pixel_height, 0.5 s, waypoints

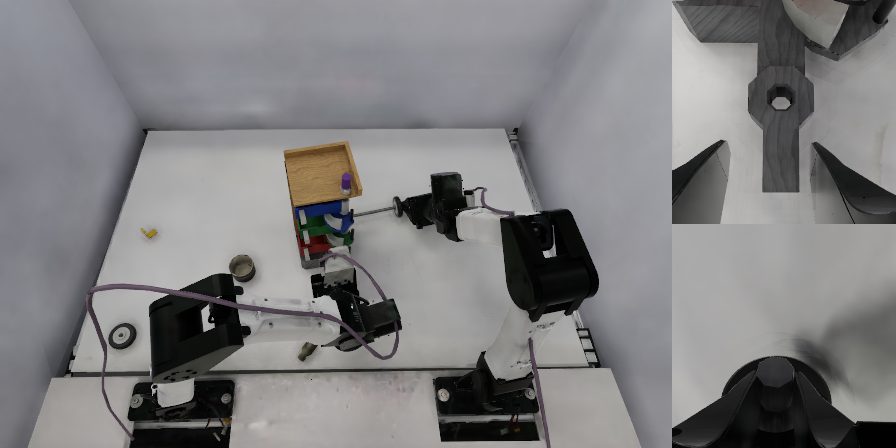R 194 813 561, -11 71 69, 19 70 -69, 17. L -1 792 327, -19 48 86, 98 -1 21, 40. Camera 852, 1 85 53, 100 -1 0

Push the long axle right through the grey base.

R408206040500500500483 L334288054500500500460
